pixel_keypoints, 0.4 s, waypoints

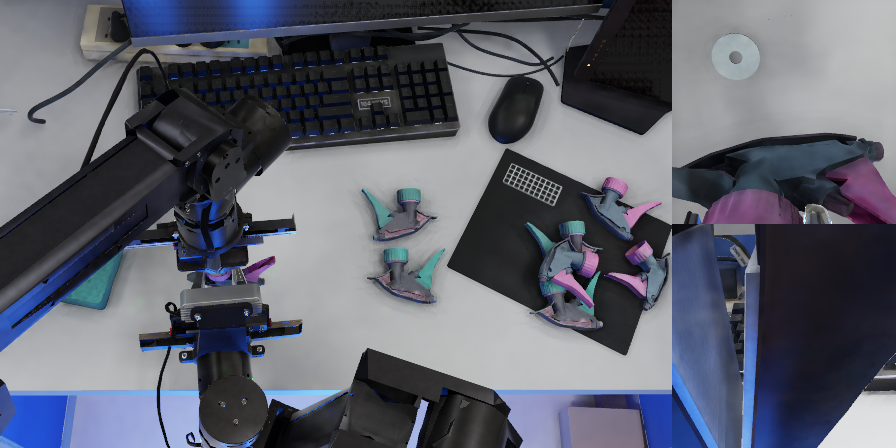R -129 52 814, -13 -90 42, 99 -8 13, 31. L -129 44 801, -7 44 89, 99 -9 12, 0. Camera 870, 7 -44 -90

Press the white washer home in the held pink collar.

R392734504366578507401573504 L367455446388536454369539454
